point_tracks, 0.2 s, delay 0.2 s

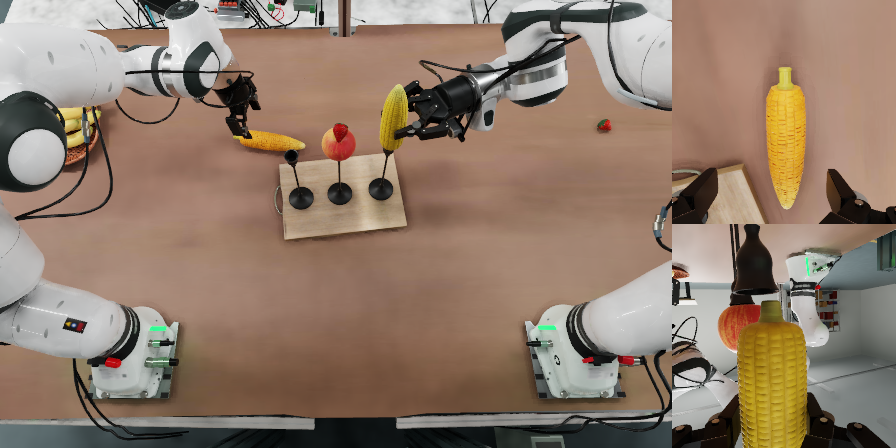R 115 -204 816, -91 40 -12, 42 83 -37, 53. L -224 -271 1085, 20 39 90, 17 -92 36, 89. Camera 1030, -2 -36 -93
0: (443.9, 102.0, 0.831)
1: (384.1, 110.6, 0.830)
2: (400.8, 137.0, 0.803)
10: (234.3, 93.4, 0.977)
11: (258.0, 107.5, 1.105)
12: (248.1, 140.8, 1.065)

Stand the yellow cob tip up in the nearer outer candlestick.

0: (443.4, 97.8, 0.824)
1: (387.3, 112.2, 0.814)
2: (394.6, 124.4, 0.803)
10: (237.3, 93.2, 0.986)
11: (260.1, 106.8, 1.114)
12: (251.0, 140.0, 1.074)
